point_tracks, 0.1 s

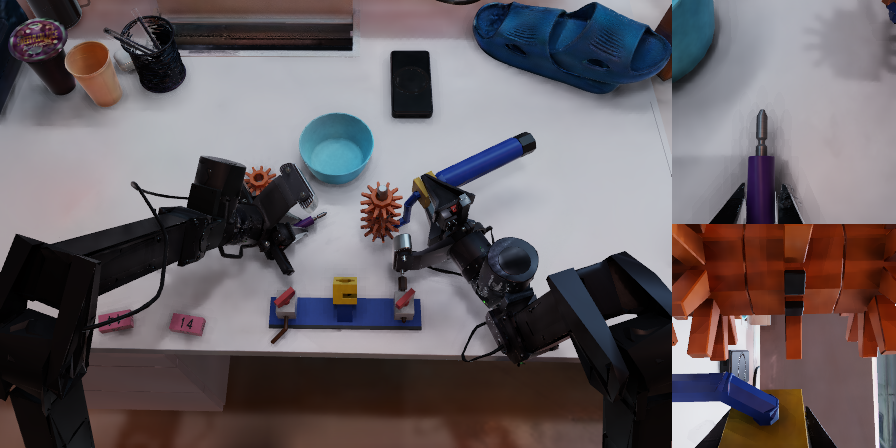R 131 -51 868, -48 -77 42, -4 -46 -89, 34. L -59 4 933, 63 2 78, 48 78 -41, 13. Camera 843, -3 -46 -89
0: (475.3, 254.3, 0.817)
1: (425.3, 197.8, 0.892)
2: (428.9, 178.5, 0.844)
10: (239.8, 225.4, 0.840)
11: (303.1, 235.3, 0.926)
12: (293.3, 218.5, 0.940)

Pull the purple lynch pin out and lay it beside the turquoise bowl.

0: (475.3, 254.3, 0.817)
1: (425.7, 195.9, 0.887)
2: (428.5, 180.5, 0.849)
10: (239.9, 226.6, 0.842)
11: (301.5, 233.7, 0.930)
12: (295.7, 223.6, 0.938)
